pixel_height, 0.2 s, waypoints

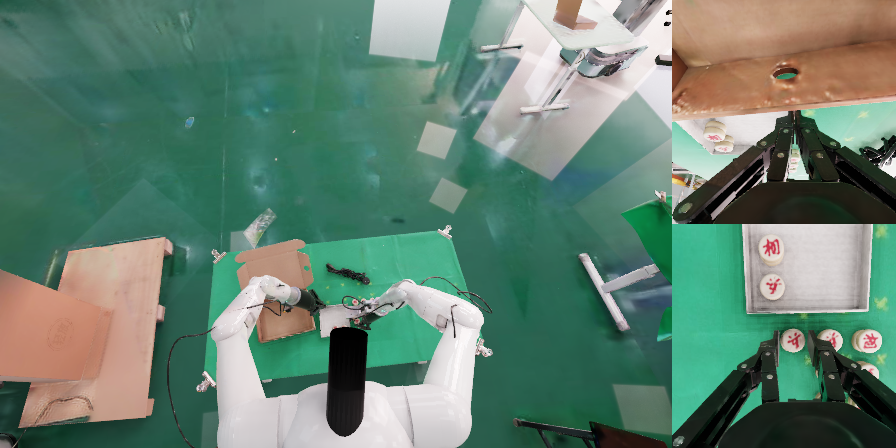R 68 1415 284, -34 94 -3, -9 0 100, 32. L -82 1417 350, 45 89 5, -9 0 100, 2. Camera 1442, -2 88 48, 100 2 0

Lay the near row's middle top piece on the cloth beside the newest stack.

R357321041500499498498 L323306025499501500498
